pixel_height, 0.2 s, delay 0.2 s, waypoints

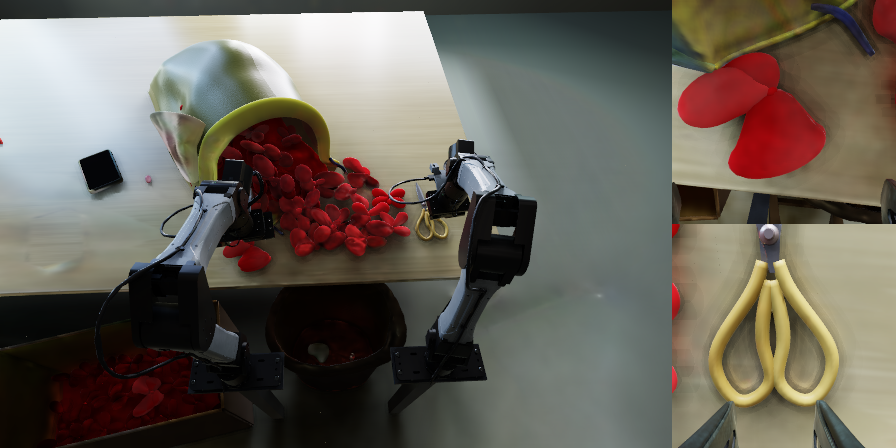R 282 819 571, -3 98 19, 99 1 14, 38. L -215 772 470, -5 97 23, 98 0 19, 94. Camera 898, 0 83 55, 100 0 0

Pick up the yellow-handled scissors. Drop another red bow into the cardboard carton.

R438218068501499500501 L248239117501498500501
